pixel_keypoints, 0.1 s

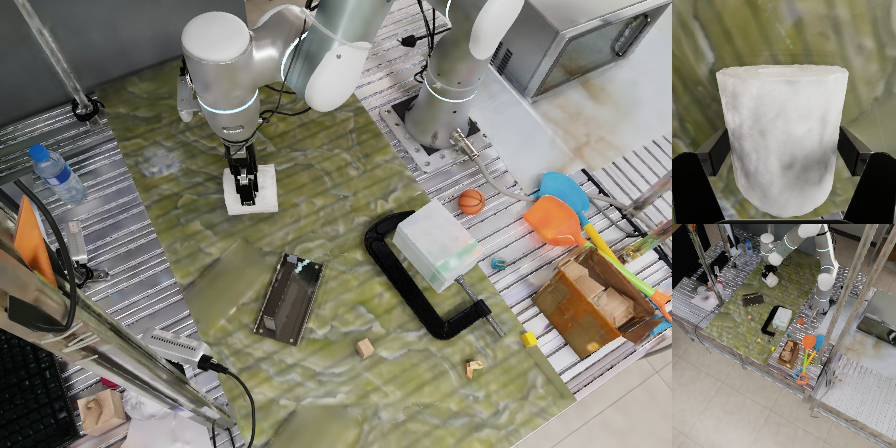R -188 -84 1072, -3 44 90, 11 89 -43, 91. Camera 1003, 5 -45 -89

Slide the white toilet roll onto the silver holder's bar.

R406388479412416474414458489
